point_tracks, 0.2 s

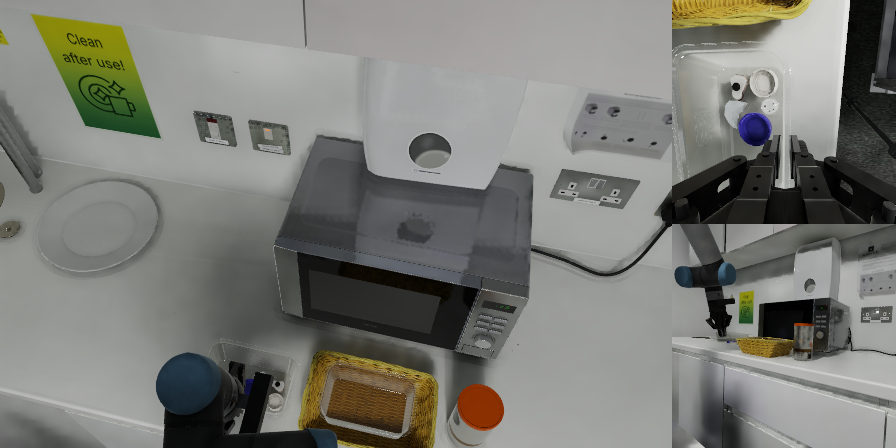R -173 316 948, 5 41 91, -22 90 -39, 9. Camera 1025, 0 -61 -79
0: (219.5, 397.3, 0.839)
1: (238.9, 397.0, 0.954)
2: (234.1, 414.0, 0.943)

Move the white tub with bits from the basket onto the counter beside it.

0: (220.7, 403.8, 0.857)
1: (239.0, 405.7, 0.970)
2: (235.7, 417.4, 0.962)
